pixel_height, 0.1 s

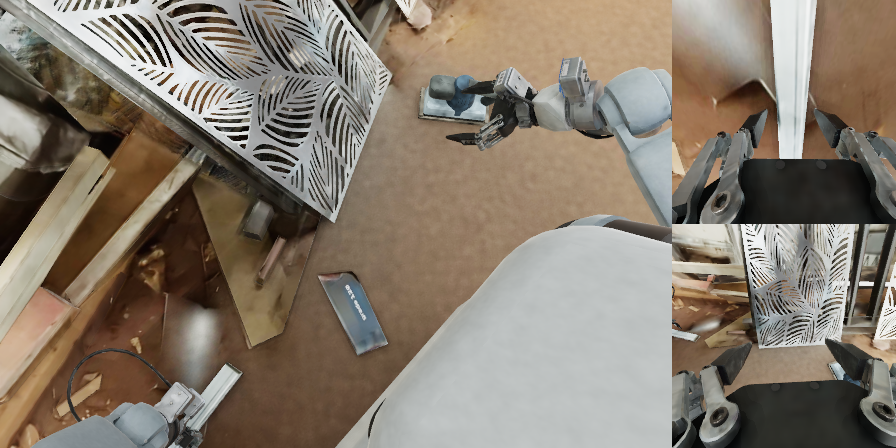R 218 814 486, -76 59 28, 36 1 93, 101. L -319 1160 -66, 0 100 0, 79 0 -61, 66. Camera 1186, 0 95 32, 100 0 0

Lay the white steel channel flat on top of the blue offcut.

L189424018500500500499
